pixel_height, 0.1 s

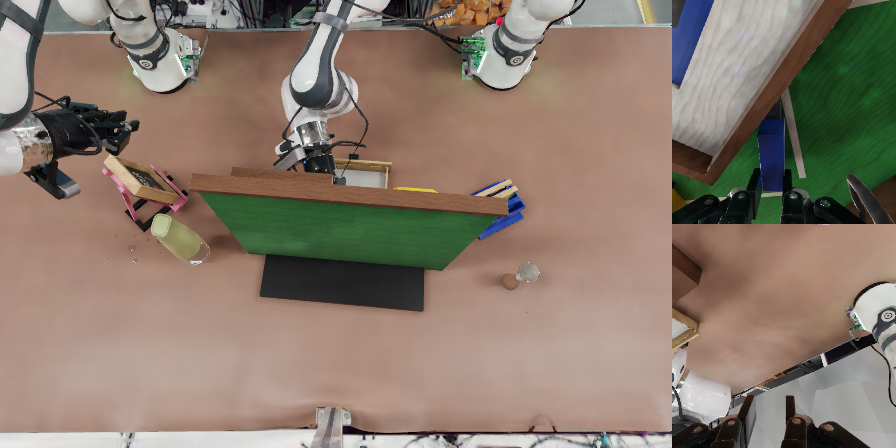R -413 647 444, 35 68 65, -81 -13 57, 26. L -16 865 317, 26 22 -94, -56 83 4, 17. Camera 1042, -1 94 34, 100 2 0

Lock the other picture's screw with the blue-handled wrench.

R126120395 L335219191500500493483
